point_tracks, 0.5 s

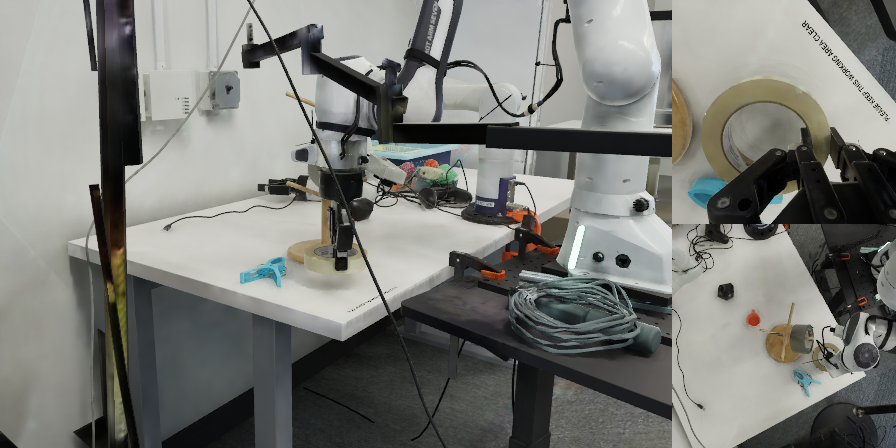R 7 65 1097, -1 97 25, 15 24 -96, 21. Camera 391, 1 -97 -25
0: (340.8, 194.1, 1.068)
1: (338.5, 257.5, 1.117)
2: (342.1, 264.5, 1.078)

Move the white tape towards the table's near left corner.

0: (351.2, 193.7, 1.076)
1: (349.3, 258.3, 1.115)
2: (351.2, 261.7, 1.096)
